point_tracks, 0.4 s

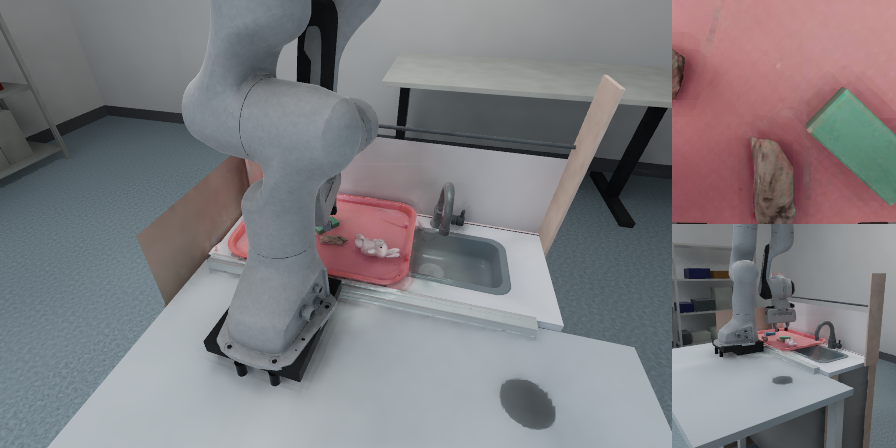R -13 -15 808, 17 84 52, 16 -54 83, 54. Camera 541, 0 -80 -60
0: (319.8, 168.5, 0.746)
1: (327.2, 226.1, 0.778)
2: (332.9, 209.0, 0.839)

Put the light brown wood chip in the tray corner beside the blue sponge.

0: (316.6, 190.0, 0.758)
1: (328.3, 244.8, 0.792)
2: (335.7, 224.9, 0.851)
